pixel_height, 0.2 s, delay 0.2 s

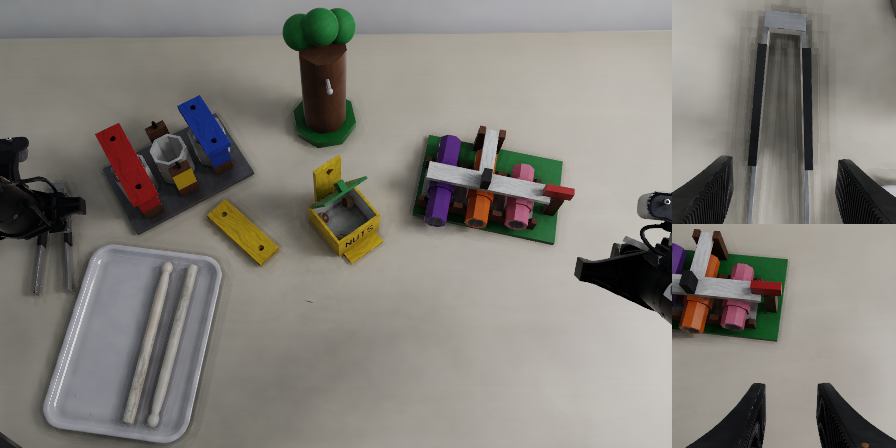R 330 638 250, 7 78 62, 99 1 -12, 27. L -416 795 359, -3 98 18, 99 1 15, 56. Camera 856, 0 91 41, 100 0 0

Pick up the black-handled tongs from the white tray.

R635256218500500500501 L040222063502500500501
